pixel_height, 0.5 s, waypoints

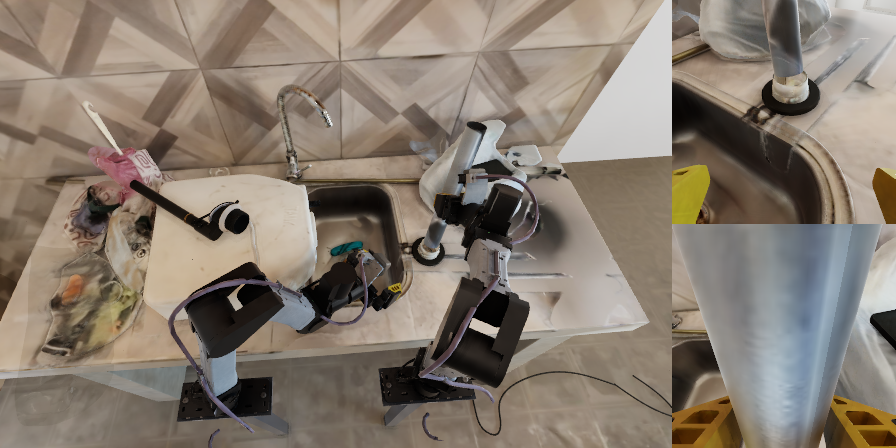R 264 709 549, -23 41 88, 97 18 17, 42. L 97 820 400, 75 34 56, 60 0 -80, 93. Camera 908, -2 83 55, 100 3 0

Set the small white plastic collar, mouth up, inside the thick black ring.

R444211174515500493458 L383272088500500500501
